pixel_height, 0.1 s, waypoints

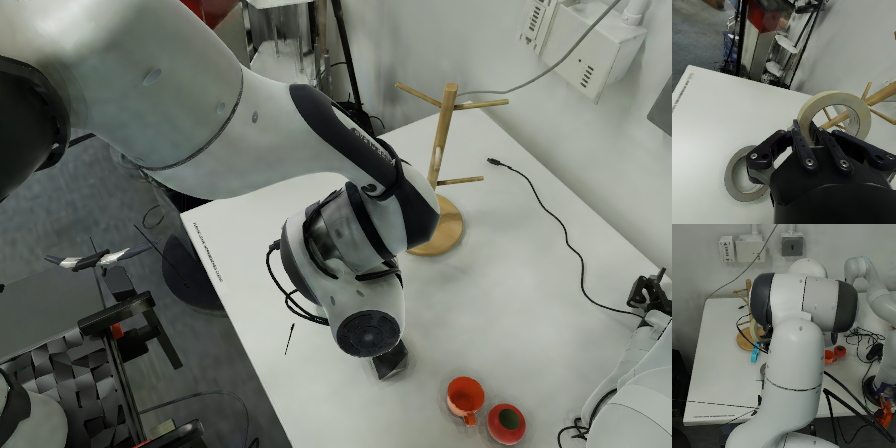R 44 688 559, 3 49 87, 86 -46 23, 21. Camera 865, 0 78 62, 100 0 0

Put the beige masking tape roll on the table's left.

R345220162483496502480
